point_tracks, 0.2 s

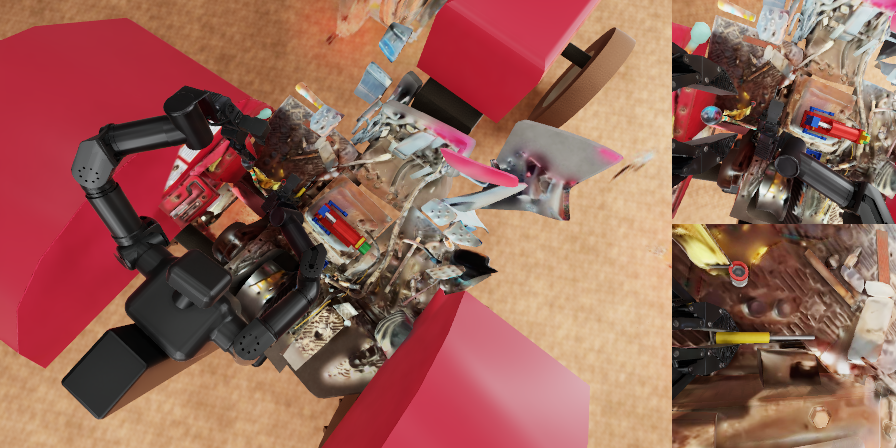R -183 -120 1605, 25 -13 96, 75 65 -10, 16. L -257 -239 1147, 21 28 94, -42 89 -17, 52. Camera 1586, 0 -15 -99
0: (285.6, 199.3, 1.490)
1: (292.8, 195.0, 1.607)
2: (298.7, 200.1, 1.603)
10: (239.7, 131.0, 1.035)
11: (251.9, 160.1, 1.141)
12: (262.1, 141.0, 1.153)

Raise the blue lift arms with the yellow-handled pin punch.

0: (285.2, 198.8, 1.478)
1: (293.4, 195.5, 1.594)
2: (297.3, 198.9, 1.592)
10: (239.7, 131.0, 1.035)
11: (251.8, 160.1, 1.141)
12: (262.1, 141.0, 1.153)
